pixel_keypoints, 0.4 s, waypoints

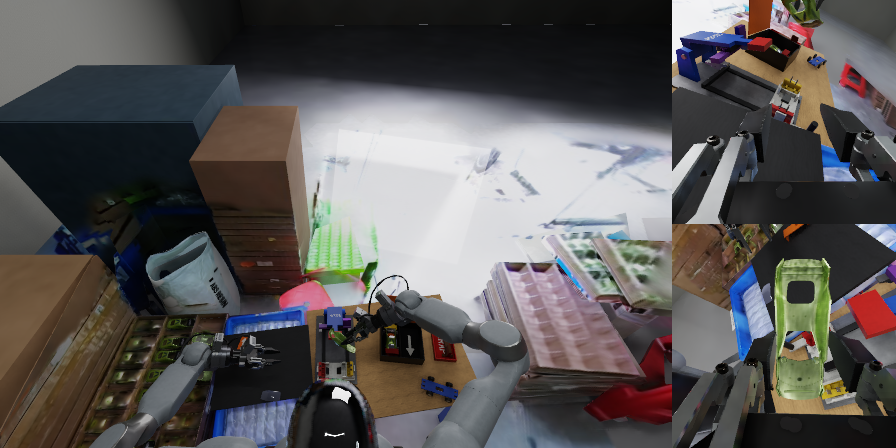R 32 451 1169, -78 56 27, 22 -16 96, 45. L -225 512 1162, 94 14 31, 24 38 -89, 46. Camera 1436, 0 -71 -71

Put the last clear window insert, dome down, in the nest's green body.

R520669501502701526504684512 L399712475429731495430711482
